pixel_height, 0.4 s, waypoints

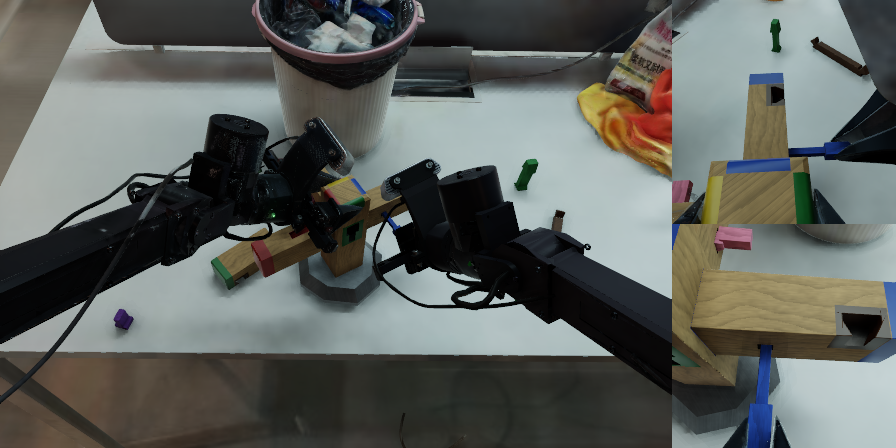R 104 578 396, -36 71 61, 87 2 49, 10. L 19 526 423, 76 48 44, 50 0 -87, 48. Camera 716, 2 81 58, 100 -2 0

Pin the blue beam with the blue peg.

R400231139500499501490 L343197190500500500486
